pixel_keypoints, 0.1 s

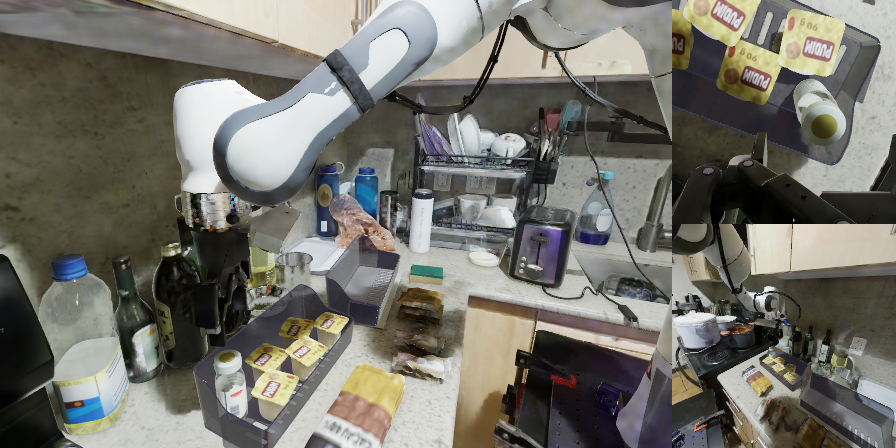R -161 156 539, 0 95 31, -8 31 -95, 87. Camera 487, 1 -95 -31

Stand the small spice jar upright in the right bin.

R385552500401636485380687520
